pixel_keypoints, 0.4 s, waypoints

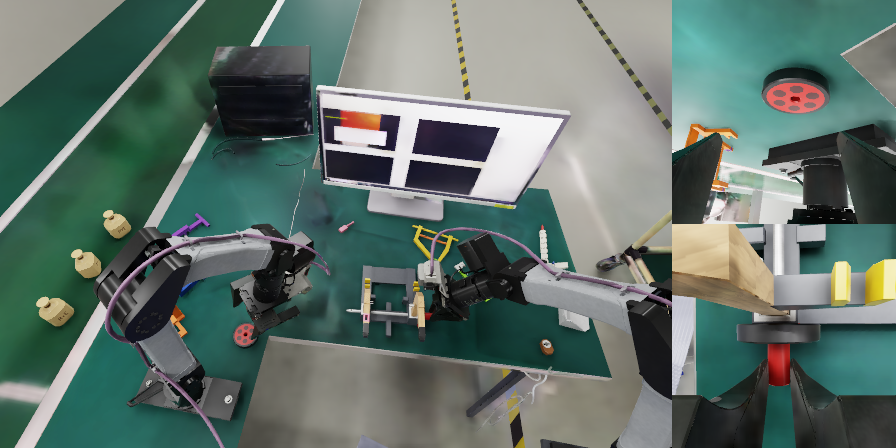R 226 211 878, -70 43 57, 10 -73 68, 16. L -200 214 854, -25 64 73, 56 70 -43, 86. Camera 869, 0 -61 -79

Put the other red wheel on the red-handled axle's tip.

R643609500597639506595628494 L417604508424677497403622504
